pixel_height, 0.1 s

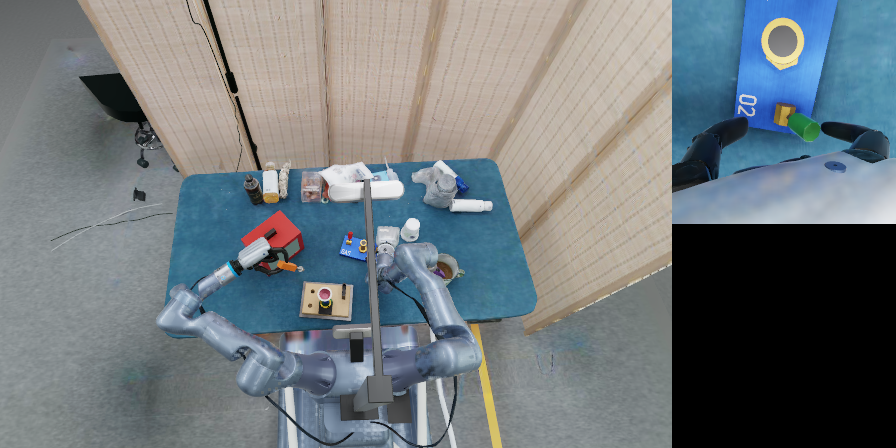R 149 1334 590, -18 98 2, 11 0 99, 64, tips -3 85 132, -15 137 148, -20 78 91, -37 79 82, -54 81 72. L -180 1127 435, 86 39 -32, 49 -49 73, 20, tips -1 97 117, 18 115 148, 19 79 82, 36 83 73, 54 83 67. Camera 1397, -1 89 46, 100 2 0

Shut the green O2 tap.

R380250063500500500509t500500500i500499500m500500499 L285266270500500500480t500500501l500500500
